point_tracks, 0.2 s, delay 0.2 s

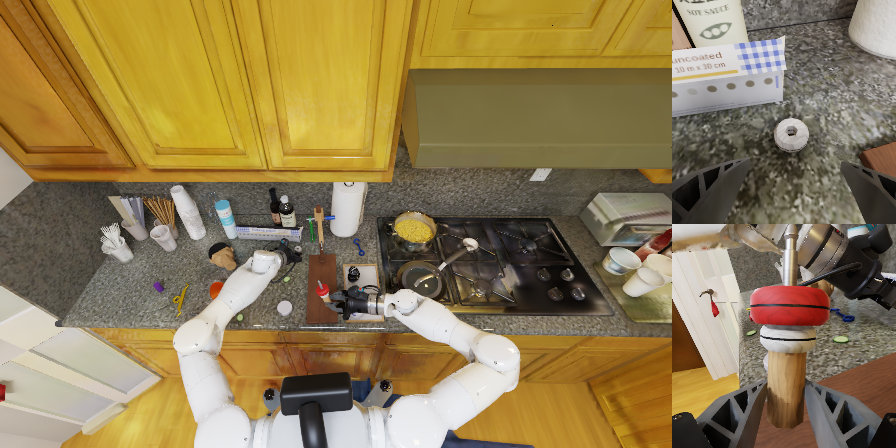R -31 289 1097, -94 2 35, 28 -56 78, 23. L -197 133 1321, 25 -6 97, 95 22 -23, 62. Camera 1111, -1 -68 -74
0: (358.4, 302.5, 1.055)
1: (326.1, 304.7, 1.080)
2: (329.5, 296.0, 1.114)
10: (281.6, 257.8, 1.205)
11: (301.1, 255.4, 1.312)
12: (284.6, 251.0, 1.331)

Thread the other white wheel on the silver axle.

0: (358.4, 302.4, 1.055)
1: (327.1, 302.3, 1.089)
2: (328.7, 298.2, 1.105)
10: (281.4, 257.3, 1.213)
11: (300.9, 255.0, 1.320)
12: (284.2, 250.6, 1.338)
